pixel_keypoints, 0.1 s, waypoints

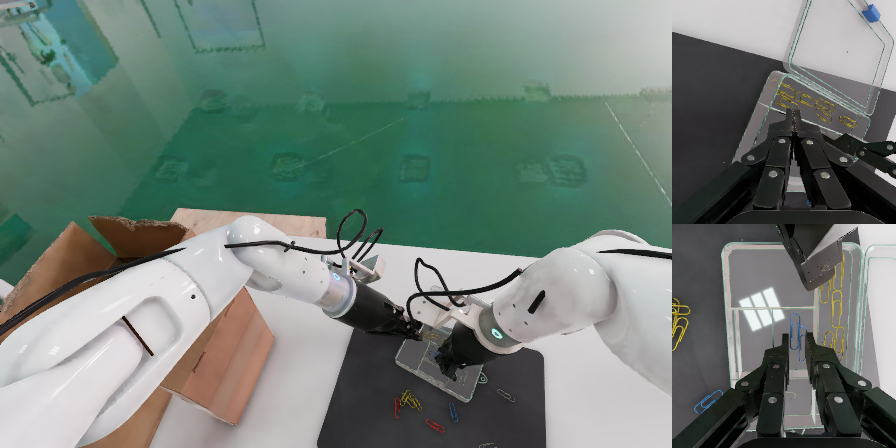R 204 251 660, -4 49 87, 52 -73 44, 13. L 161 219 683, 67 45 59, 74 -40 -53, 0. Camera 713, -12 -64 -76

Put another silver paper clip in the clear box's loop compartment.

R629678500604705502609686498 L544641502583666503574669503
